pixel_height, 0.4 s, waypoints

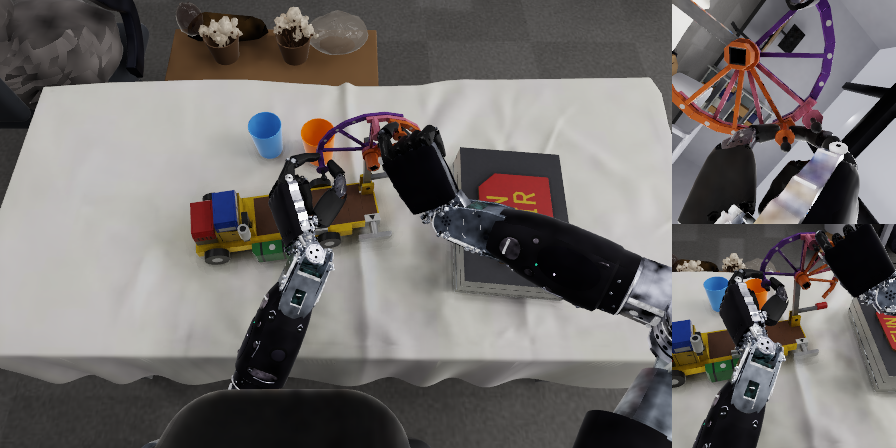R 86 521 387, -20 -1 98, -64 -75 -14, 9, tips 27 27 141, 16 58 139, 2 26 75, -14 30 76, -32 34 79. L -18 575 371, 40 -8 91, -87 -34 35, 13, tips -16 30 139, -5 67 135, 6 33 70, 22 35 69, 39 39 69. Camera 772, 0 91 42, 100 0 0

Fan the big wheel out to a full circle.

R410133233493502524491t500500500i500500500m500500500 L324159197500500500487t500500500i500500500
